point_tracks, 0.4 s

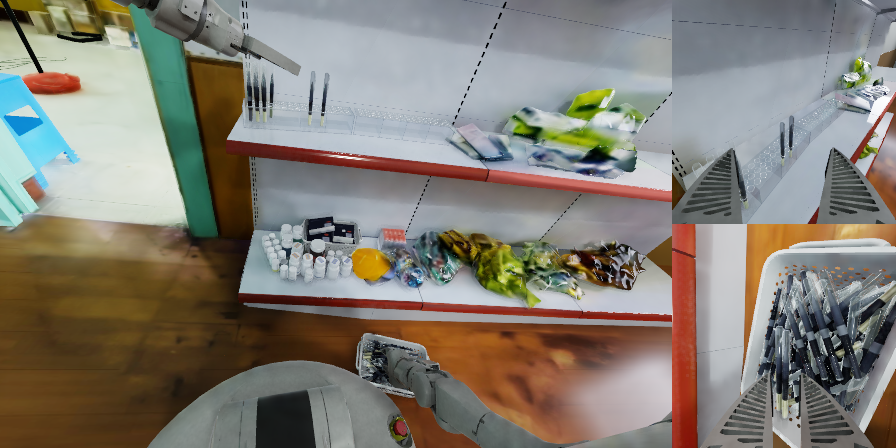R 171 468 944, -18 26 95, 3 96 -26, 35. L -129 -351 585, 56 -6 83, 72 52 -45, 119. Base. Head -14 42. Camera 1047, 14 -75 -65
0: (398.7, 366.5, 0.830)
1: (384.5, 349.8, 0.951)
2: (385.6, 367.1, 0.937)
10: (226.4, 32.5, 0.486)
11: (297.4, 70.0, 0.554)
12: (257.0, 53.7, 0.617)
base: (0.000, 0.000, 0.000)
head: (-0.239, 0.733)

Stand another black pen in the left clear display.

0: (398.1, 365.9, 0.830)
1: (383.7, 349.2, 0.951)
2: (384.8, 366.4, 0.937)
10: (226.4, 32.3, 0.486)
11: (297.4, 69.8, 0.554)
12: (257.0, 53.6, 0.617)
base: (0.000, 0.000, -0.001)
head: (-0.240, 0.731)
